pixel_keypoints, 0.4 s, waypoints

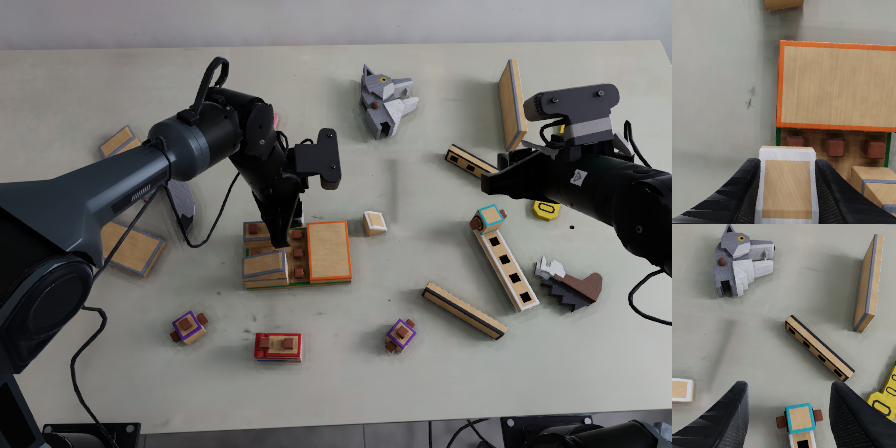R 226 -77 583, -15 -30 94, 98 -16 11, 42. L -63 -20 703, 19 40 89, 10 90 -43, 30. Camera 717, 2 -44 -90

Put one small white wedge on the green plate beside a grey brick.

R751437500661410500714398501 L436428518462499522462482504
